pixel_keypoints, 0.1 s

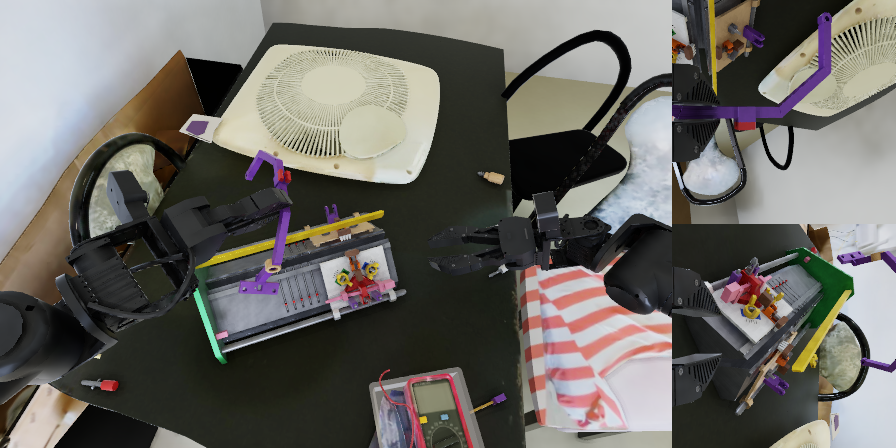R 193 55 738, -90 14 41, 13 -81 57, 36. L -85 -31 568, 63 -30 71, 51 -53 -68, 12. Camera 750, 0 -58 -82

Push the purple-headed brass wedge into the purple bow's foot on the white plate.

R664531500598563498598522502 L396521523464469516460481503
